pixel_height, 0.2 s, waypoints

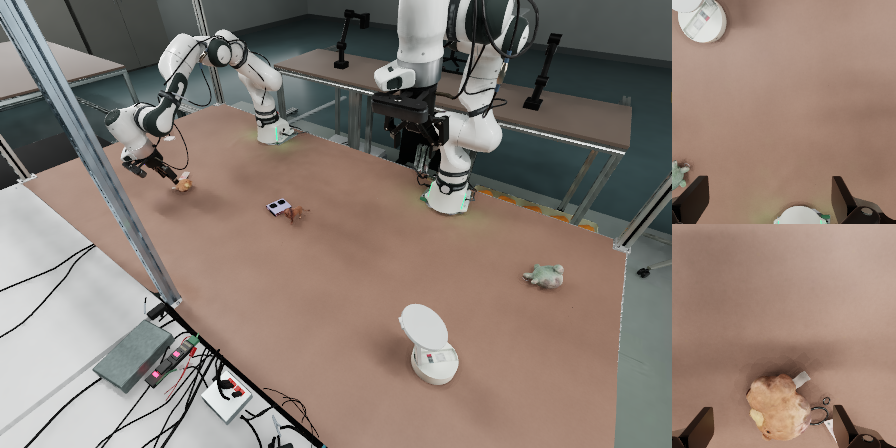R -731 816 1218, 18 95 25, -82 0 58, 89. L 189 399 713, 11 99 8, -78 4 62, 89. Camera 892, 0 66 75, 100 0 0

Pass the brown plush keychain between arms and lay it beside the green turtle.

R178184045500500500500
